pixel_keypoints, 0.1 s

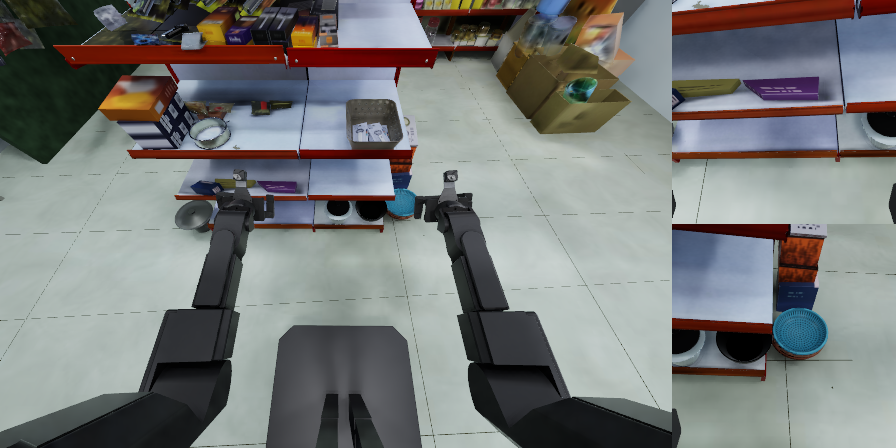R 298 -75 640, 10 -44 89, 99 -5 -13, 99. L -253 -79 642, -10 -46 88, 99 4 14, 99. Base. Camera 656, -1 -50 -87

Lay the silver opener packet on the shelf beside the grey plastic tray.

R614487500578465500620461500 L405486500437462500396459500 B509505500
